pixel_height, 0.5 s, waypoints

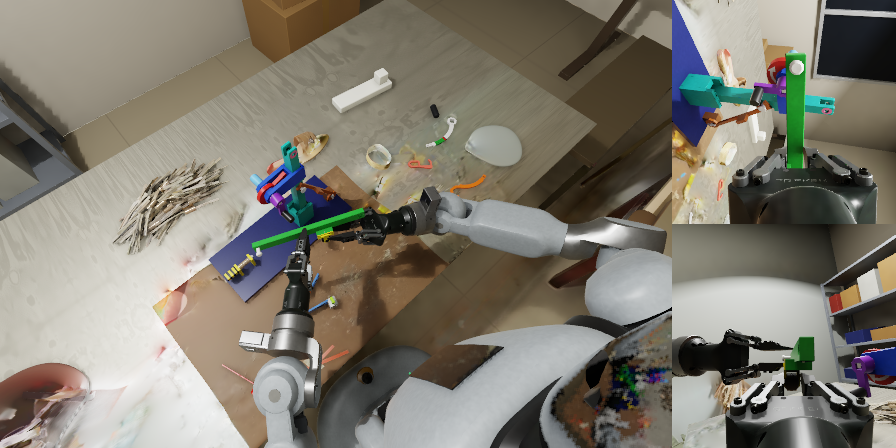R -11 696 313, -95 -19 -26, -29 17 94, 20. L -66 674 300, 6 14 99, -12 -98 15, 20. Camera 960, 0 90 44, 100 0 0

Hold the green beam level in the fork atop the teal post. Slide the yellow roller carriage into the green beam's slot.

R330230263500500500480 L305235287500500500480
